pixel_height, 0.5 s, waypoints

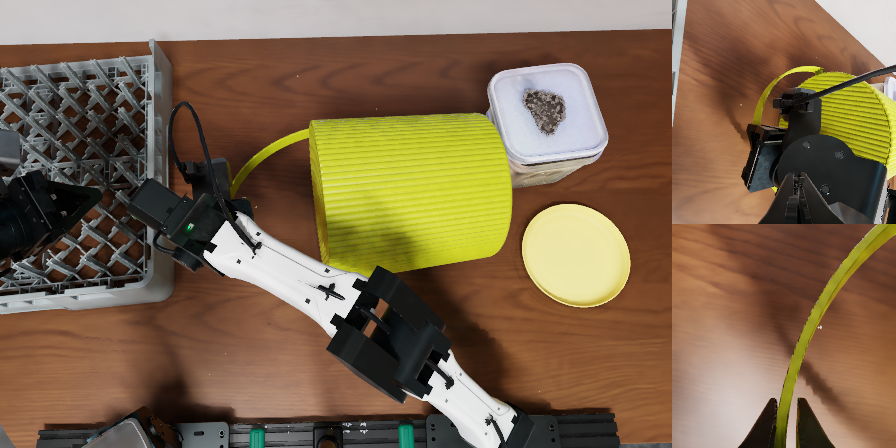R -174 786 273, -4 89 46, 98 -5 18, 8. L -296 577 229, 54 62 57, 68 -72 13, 0. Camera 885, 0 95 32, 100 0 0

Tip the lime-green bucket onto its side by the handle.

R240227052508491466492 L091197308
